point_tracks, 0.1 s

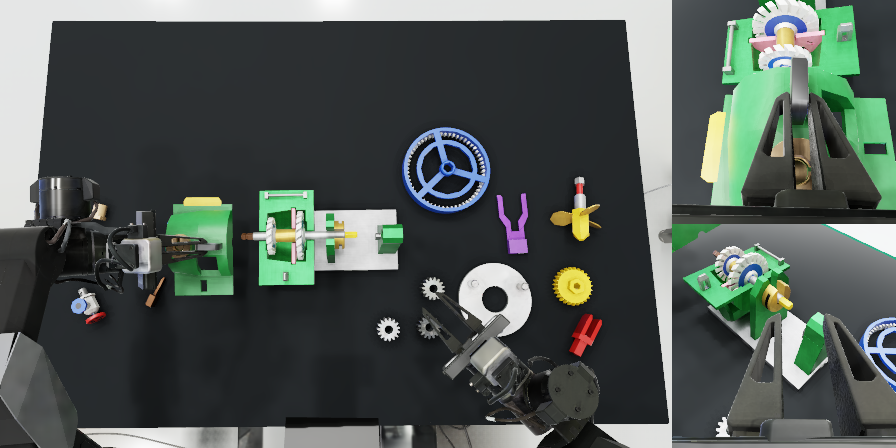R 138 115 615, -68 -68 28, 71 -70 2, 24. L -205 34 657, 84 -3 54, 0 100 4, 9. Camera 853, 0 -14 -99
0: (502.1, 373.0, 0.582)
1: (423.8, 317.2, 0.615)
2: (446.0, 295.2, 0.616)
10: (107.9, 251.8, 0.592)
11: (198.4, 256.4, 0.658)
12: (198.0, 237.1, 0.657)

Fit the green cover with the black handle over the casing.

0: (478.1, 367.6, 0.586)
1: (397.1, 319.4, 0.611)
2: (416.7, 295.7, 0.611)
10: (118.5, 264.7, 0.567)
11: (211.4, 267.5, 0.632)
12: (211.9, 253.7, 0.630)
